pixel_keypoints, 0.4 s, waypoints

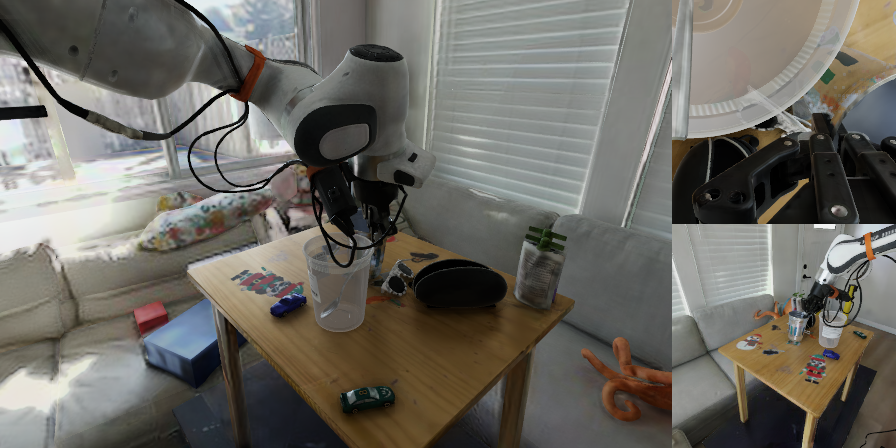R 76 28 717, 8 71 70, -28 -66 70, 7. Camera 413, -2 -92 -39

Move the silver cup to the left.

R536402510538484516534473509
